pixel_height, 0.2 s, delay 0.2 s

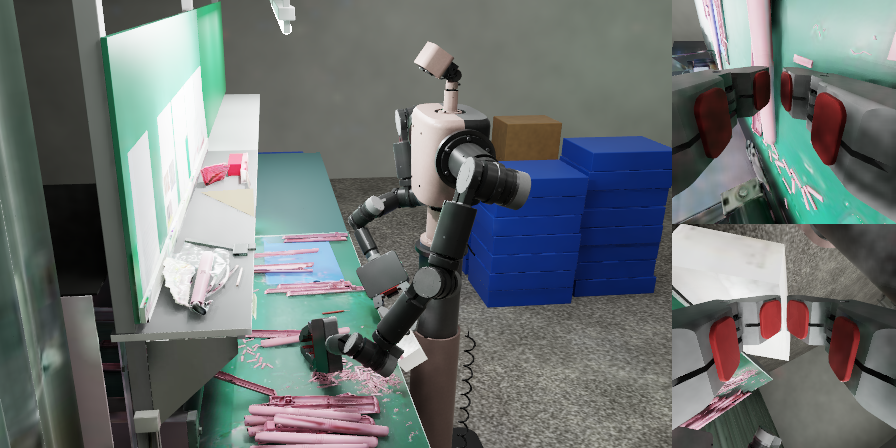R 234 1012 1782, 40 65 -65, 87 -48 6, 9. L -91 1008 1701, -32 48 82, 9 87 -48, 22. Camera 1027, 0 34 94, 100 0 0

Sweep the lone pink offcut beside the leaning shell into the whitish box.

R411332015500500500499 L312343019500505500499
